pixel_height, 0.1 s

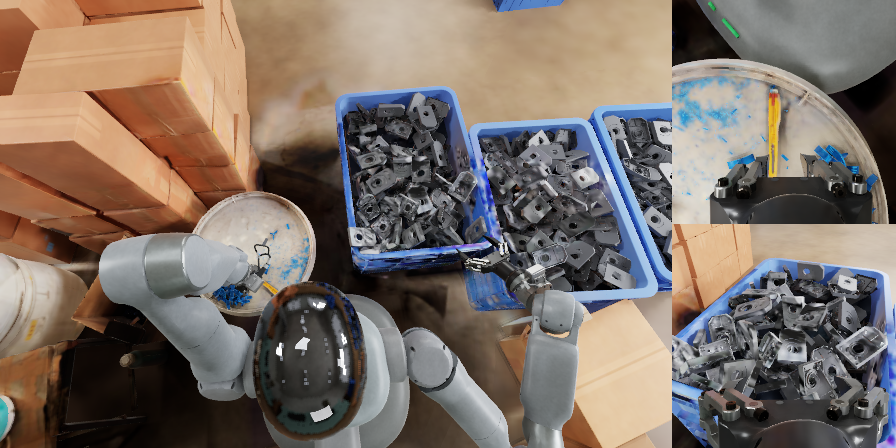R 407 938 273, -36 57 74, 90 0 44, 97. L -281 1071 168, 0 100 0, -56 0 -83, 34. Camera 1153, -1 94 34, 100 1 0

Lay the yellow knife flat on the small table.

L263282060499500500501
